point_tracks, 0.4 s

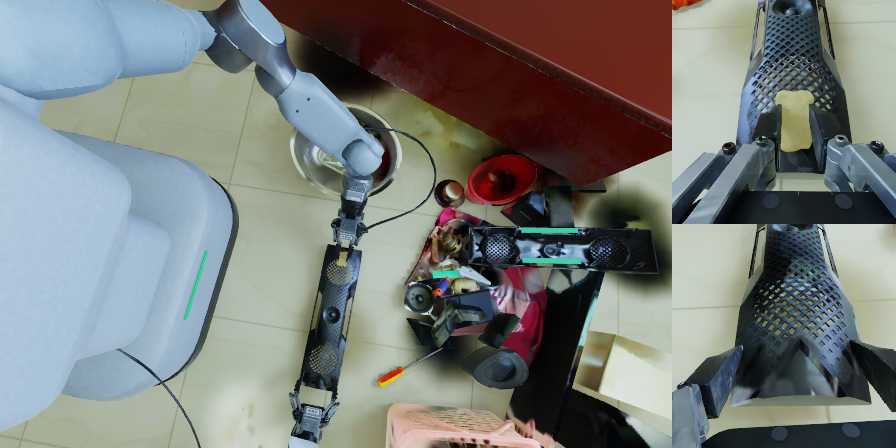R -45 404 890, 16 -66 73, 98 17 -7, 84. L 18 98 922, -15 89 43, -98 -18 4, 20. Camera 1002, 0 -19 -98
0: (309.3, 425.0, 0.802)
1: (300.2, 371.6, 0.893)
2: (338.4, 379.2, 0.886)
10: (349.8, 220.5, 0.871)
11: (335.3, 258.1, 0.923)
12: (349.7, 260.8, 0.921)

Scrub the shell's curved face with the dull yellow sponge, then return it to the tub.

0: (304.2, 425.6, 0.810)
1: (295.3, 373.3, 0.903)
2: (332.2, 380.4, 0.899)
10: (349.2, 223.1, 0.871)
11: (337.5, 261.0, 0.923)
12: (346.2, 262.7, 0.922)
